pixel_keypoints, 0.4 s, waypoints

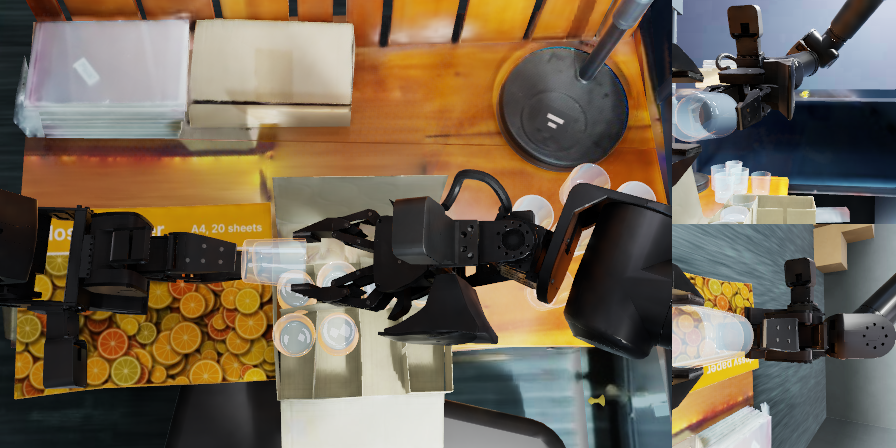R -29 39 792, -93 5 37, 4 -97 23, 43. L -103 37 790, 100 4 -2, 1 22 98, 48. Camera 990, 0 -23 -97

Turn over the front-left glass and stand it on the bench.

R660536467548586506553512505 L289588491407599523414572524
